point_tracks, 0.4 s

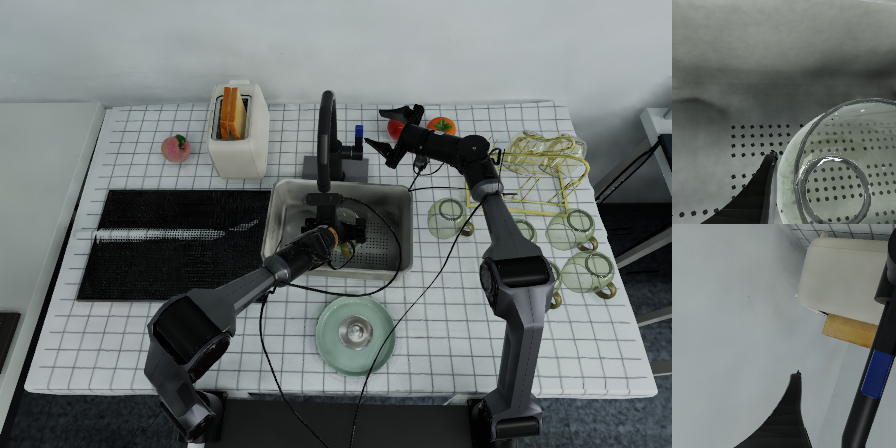R 93 -212 879, -79 -37 50, -46 89 -6, 65. L 14 1 927, 28 -20 94, 96 2 -28, 87. Camera 937, -2 -42 -91
0: (426.1, 143.0, 0.820)
1: (386.1, 112.1, 0.882)
2: (369.0, 145.4, 0.877)
10: (326.9, 236.2, 0.814)
11: (364.5, 225.0, 0.912)
12: (320.4, 224.0, 0.942)

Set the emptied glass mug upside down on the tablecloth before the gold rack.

0: (443.1, 156.3, 0.774)
1: (399.6, 126.0, 0.845)
2: (383.4, 163.7, 0.841)
10: (336.5, 231.5, 0.802)
11: (371.4, 221.8, 0.896)
12: (346.1, 229.5, 0.925)
